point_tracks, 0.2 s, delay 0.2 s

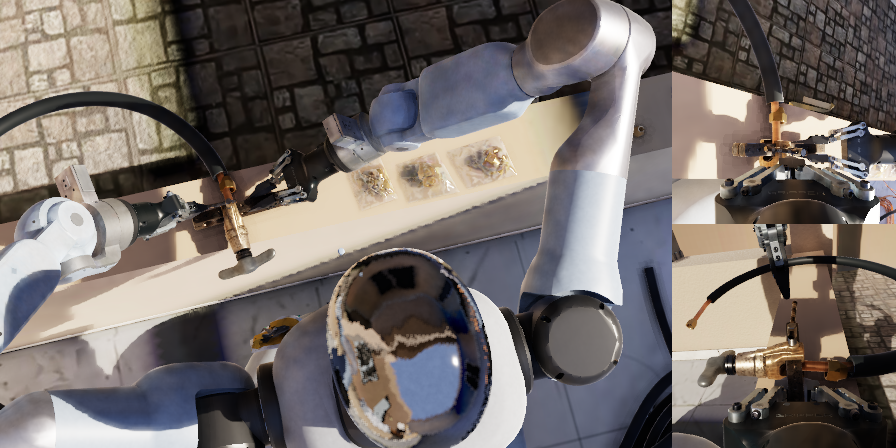R -139 -33 1393, -81 44 40, -33 -89 31, 17. L -208 -26 1314, 51 -14 85, 73 -45 -51, 0. Camera 1396, 0 -20 -98
0: (309.3, 170.6, 1.345)
1: (255.1, 213.9, 1.387)
2: (248.6, 194.2, 1.399)
10: (149.9, 217.8, 1.212)
11: (207.4, 204.7, 1.309)
12: (199.0, 210.6, 1.320)

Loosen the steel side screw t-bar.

0: (309.3, 170.6, 1.345)
1: (253.7, 209.3, 1.390)
2: (250.1, 198.6, 1.396)
10: (149.5, 244.0, 1.206)
11: (206.6, 228.3, 1.304)
12: (198.1, 234.0, 1.314)
